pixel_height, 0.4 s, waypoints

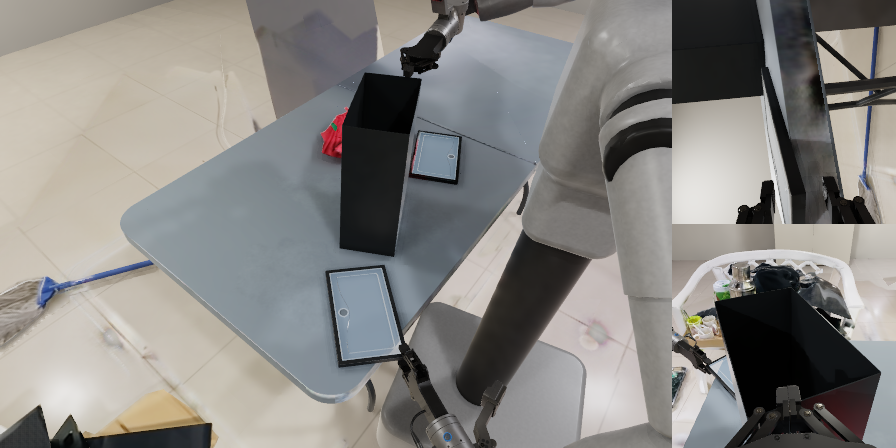R 150 427 863, -53 15 -84, -85 0 53, 0. L 128 766 387, -33 15 93, 5 99 -14, 39. Camera 770, 0 72 70, 100 0 0

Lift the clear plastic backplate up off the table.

R407075336500500500500 L403350022506500503461
